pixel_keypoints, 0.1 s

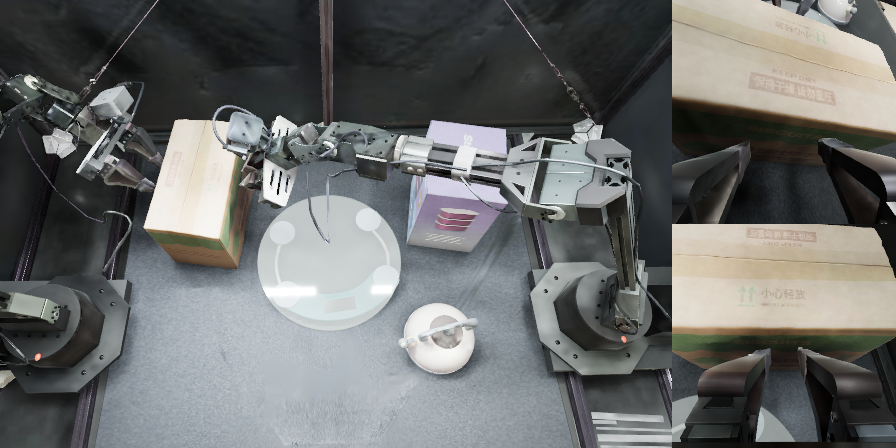R -160 -82 796, -74 16 66, 10 -94 33, 21. L -326 -90 811, 68 53 51, -7 73 -68, 53. Camera 851, 1 -41 -91

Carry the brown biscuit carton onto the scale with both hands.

R455412513408456512413421515 L259367504314451501328412502
